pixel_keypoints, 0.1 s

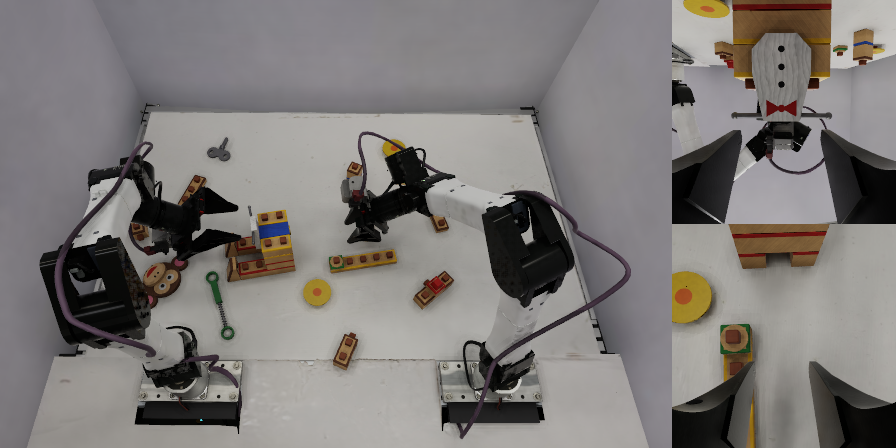R 35 15 1005, -85 33 41, -13 -88 45, 44. L -215 0 900, 69 25 68, -17 -85 49, 68. Camera 965, 1 -49 -87

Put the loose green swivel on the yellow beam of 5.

R567459510522508505517468510 L341476500394475498397526501
